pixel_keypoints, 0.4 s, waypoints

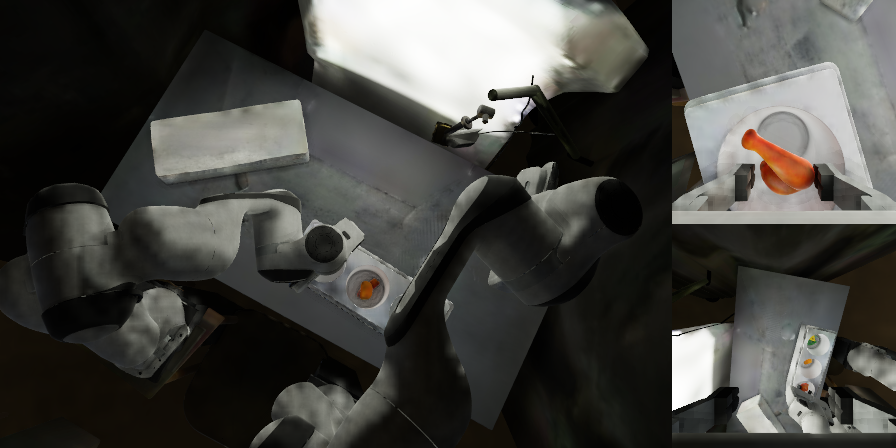R 280 16 868, -17 13 98, -32 93 -18, 77. L -22 87 1209, 0 18 98, 75 -66 12, 50. Camera 1340, 0 -18 -98

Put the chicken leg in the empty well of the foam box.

R703501500672473500656556500 L490547511500543509481569510
